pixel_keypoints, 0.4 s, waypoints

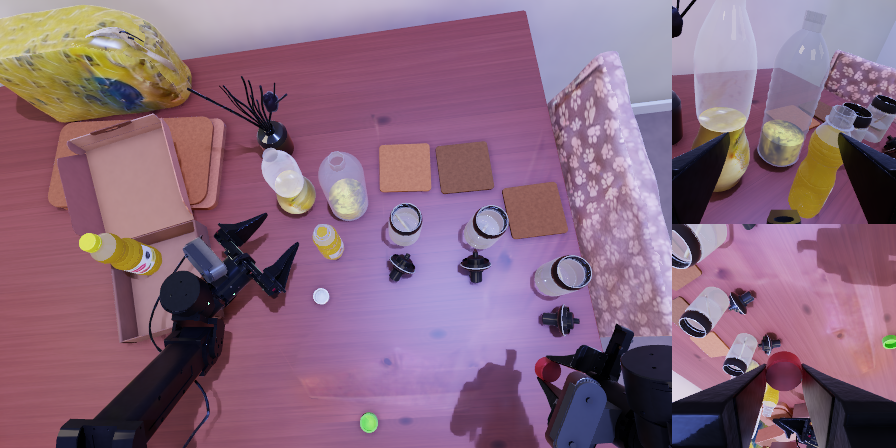R 275 189 550, -18 -8 98, -38 92 1, 28. L -101 16 749, 70 -69 19, 68 57 -46, 87. Camera 851, -12 -25 -96

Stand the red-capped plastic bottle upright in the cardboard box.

R802797465735722478730745476 L385567522454517526409463507
